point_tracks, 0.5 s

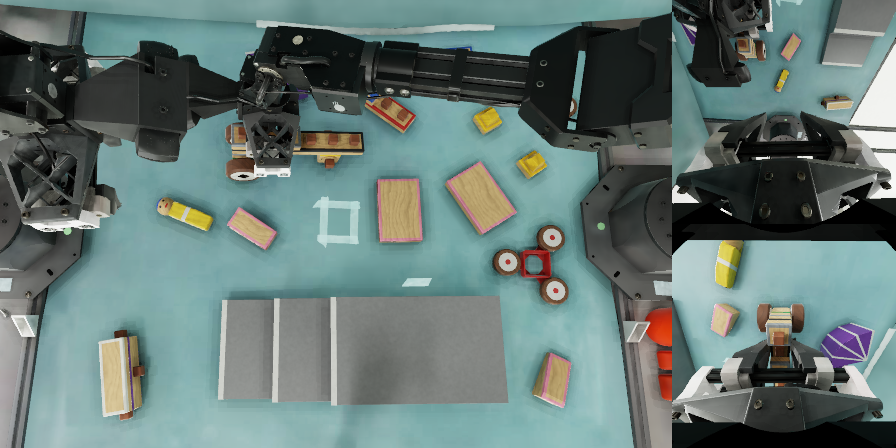R -98 -117 650, -19 24 95, -7 -97 23, 29. L -230 -55 453, -2 21 98, 9 97 -21, 60. Camera 668, 1 -21 -98
0: (273.3, 100.8, 0.536)
1: (269.1, 158.6, 0.644)
2: (267.8, 126.9, 0.655)
10: (31.3, 115.9, 0.336)
11: (106.8, 207.5, 0.445)
12: (108.5, 132.4, 0.461)

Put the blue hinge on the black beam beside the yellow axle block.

0: (273.5, 101.1, 0.536)
1: (269.3, 164.5, 0.643)
2: (267.6, 121.7, 0.658)
10: (31.7, 116.1, 0.336)
11: (107.1, 207.2, 0.445)
12: (108.8, 132.9, 0.461)
